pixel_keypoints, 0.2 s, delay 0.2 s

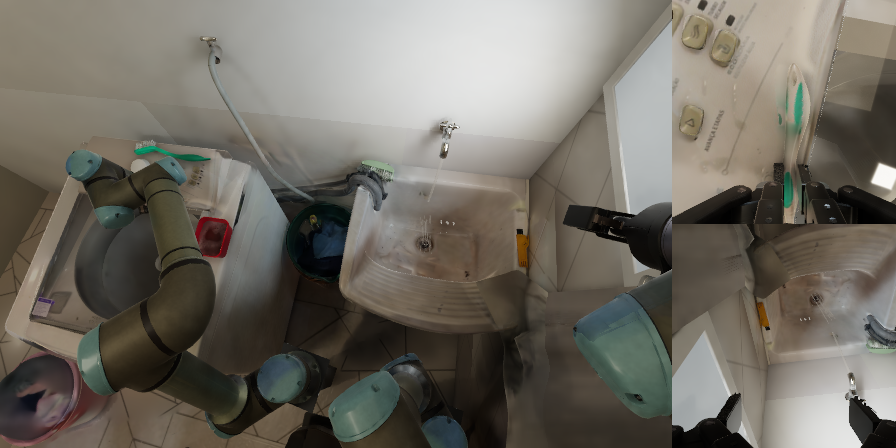R 384 4 489, 21 -7 97, -94 -28 19, 87. L -569 -79 1124, 11 20 97, 4 98 -21, 13. Camera 1525, -10 -39 -92

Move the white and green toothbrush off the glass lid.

R830518500813522499727489501 L298445484323467487324458485
